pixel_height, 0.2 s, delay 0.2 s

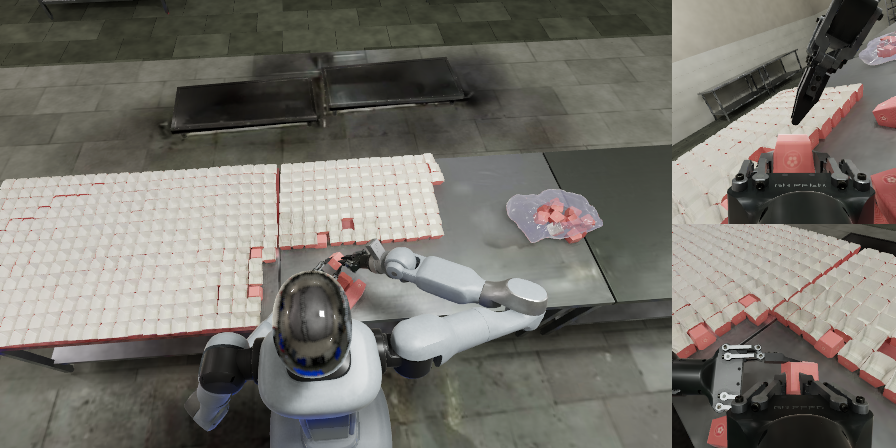R 14 1236 599, -62 69 38, 62 12 78, 16. L -2 1286 615, 56 24 79, 70 36 -61, 46. Camera 1428, 0 85 52, 100 0 0

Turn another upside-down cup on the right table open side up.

R341260197500500500499 L337262143512506516497
